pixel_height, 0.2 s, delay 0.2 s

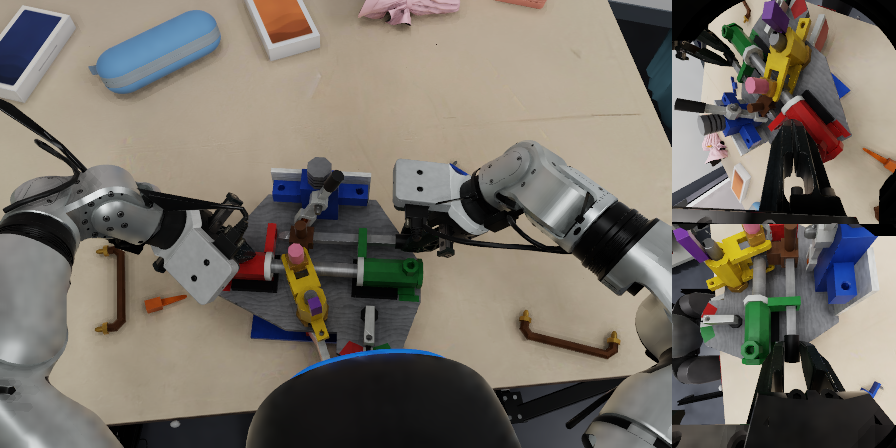R 85 586 288, -58 81 1, 6 3 100, 17. L -101 570 263, 61 79 8, -63 54 -56, 0. Camera 696, 0 89 46, 100 0 0

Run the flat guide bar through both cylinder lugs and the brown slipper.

R402239109501500501483 L242258118498500504500
